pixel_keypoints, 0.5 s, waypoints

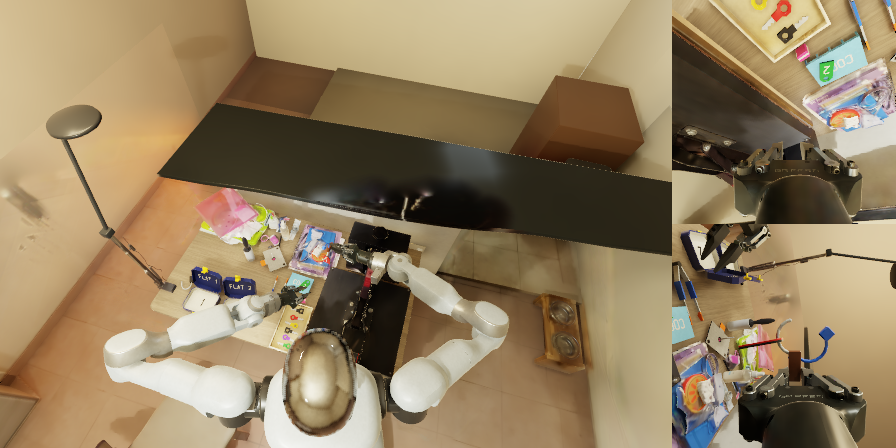R -20 92 1330, -89 -27 35, -6 -72 -70, 17. L -118 274 1331, 58 -6 81, -59 -72 37, 25. Camera 1455, 1 -56 -83

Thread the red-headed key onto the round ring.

R522547500496536496495531504 L448610519464605519467616521
